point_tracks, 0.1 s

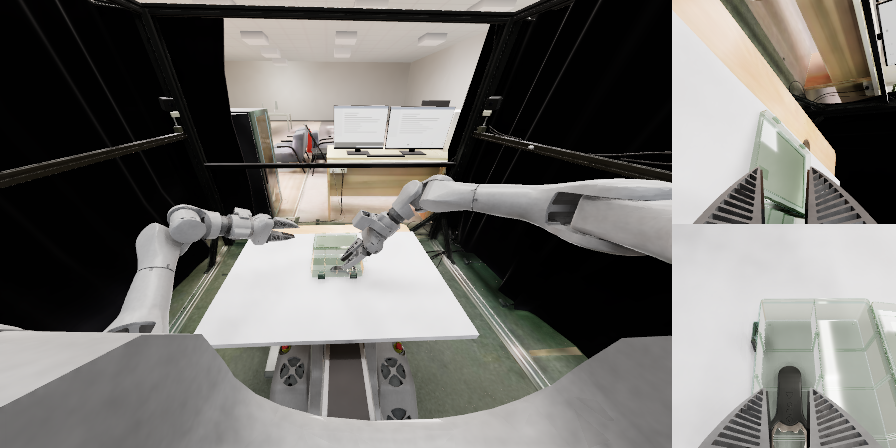R 33 142 696, -62 67 41, -3 -54 84, 33. L -167 28 732, 63 9 77, 47 -84 -28, 36. Base. Camera 548, 0 -84 -55
0: (367.1, 241.8, 0.647)
1: (345.4, 267.4, 0.674)
2: (344.5, 257.3, 0.718)
10: (264.8, 228.8, 0.639)
11: (296.1, 225.0, 0.724)
12: (290.2, 237.0, 0.739)
base: (0.000, 0.000, 0.000)

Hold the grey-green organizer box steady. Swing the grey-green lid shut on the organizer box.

0: (370.8, 238.1, 0.637)
1: (348.7, 264.3, 0.665)
2: (347.5, 254.4, 0.708)
10: (264.8, 228.9, 0.639)
11: (296.1, 224.9, 0.723)
12: (290.2, 237.1, 0.740)
